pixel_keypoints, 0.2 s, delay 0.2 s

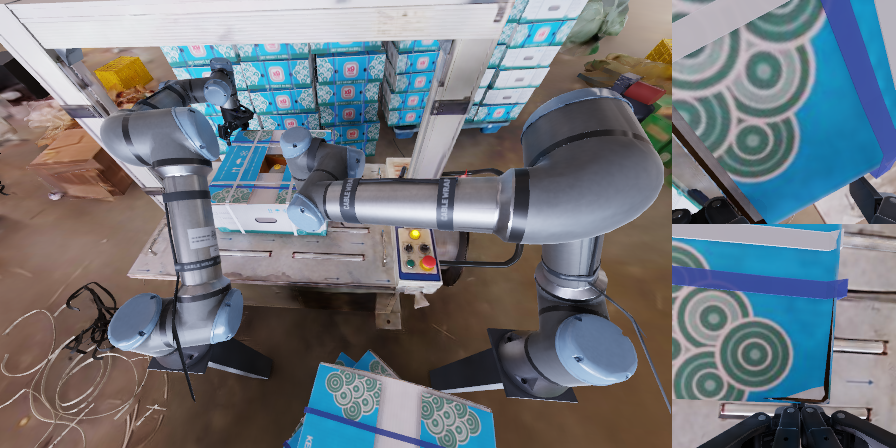R -56 -29 798, 11 52 85, 99 -8 -9, 0. L -452 -376 1086, -14 63 77, -51 62 -60, 88. Camera 757, -4 -60 -80

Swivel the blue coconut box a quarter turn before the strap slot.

R478452502482486502488485502 L395340494391385494409371495
